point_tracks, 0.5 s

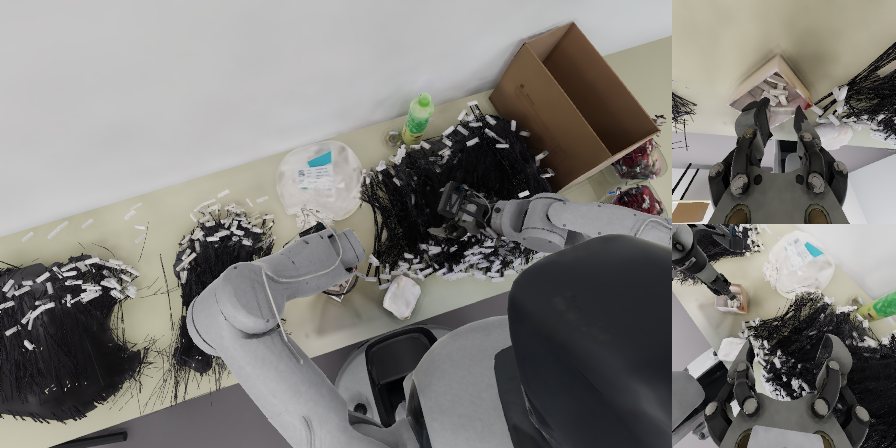R 235 -27 963, -71 -10 70, 37 -90 25, 89. L 6 127 1086, 1 26 97, 87 -47 12, 29. Camera 1156, 0 -26 -96
0: (485.2, 217.1, 0.879)
1: (428.8, 233.6, 0.949)
2: (443.1, 192.4, 0.976)
10: (338.3, 264.3, 0.970)
11: (346.5, 267.2, 1.089)
12: (330.2, 276.3, 1.083)

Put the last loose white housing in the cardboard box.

0: (485.2, 217.1, 0.879)
1: (428.7, 233.8, 0.949)
2: (443.1, 192.0, 0.976)
10: (338.6, 270.0, 1.001)
11: (345.4, 273.0, 1.120)
12: (331.5, 280.6, 1.115)
